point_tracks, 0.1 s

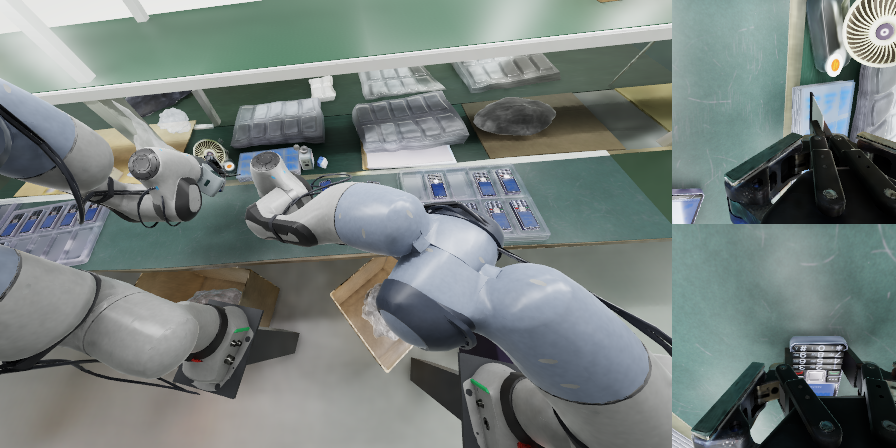R -210 -15 821, -11 40 91, -35 84 -42, 50. L -417 -183 795, -1 -16 99, -15 -98 -16, 3. Camera 714, -8 -47 -88
0: (277.7, 205.3, 0.713)
1: (286.0, 212.9, 0.836)
2: (277.7, 227.9, 0.807)
10: (205.9, 172.7, 0.676)
11: (224.2, 172.2, 0.793)
12: (225.5, 178.3, 0.796)

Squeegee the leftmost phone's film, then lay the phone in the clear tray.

0: (281.6, 198.7, 0.680)
1: (287.1, 212.2, 0.795)
2: (283.9, 218.8, 0.782)
10: (205.9, 172.8, 0.676)
11: (224.2, 172.6, 0.793)
12: (225.5, 178.0, 0.796)
